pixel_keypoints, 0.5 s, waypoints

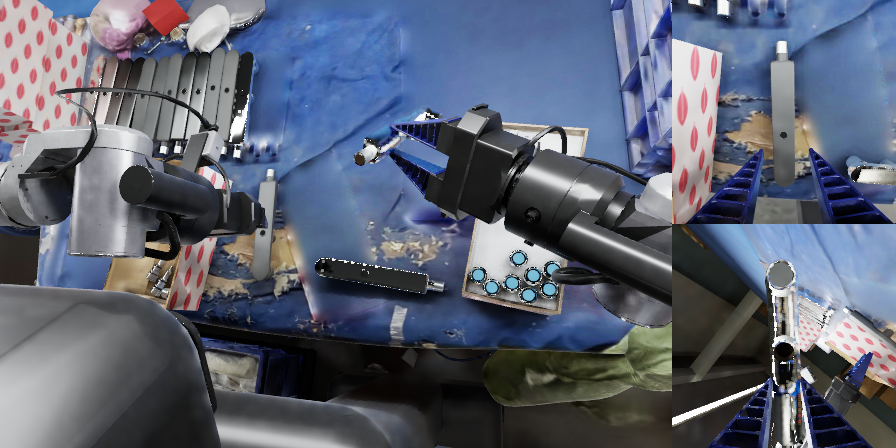R 71 -100 548, -67 -46 59, -10 83 54, 29. L -131 1 708, 29 7 95, 96 -7 -29, 47. Camera 707, -29 -21 -93

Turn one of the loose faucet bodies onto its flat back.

R614377600555314628556335600 L370492500435499499393503501
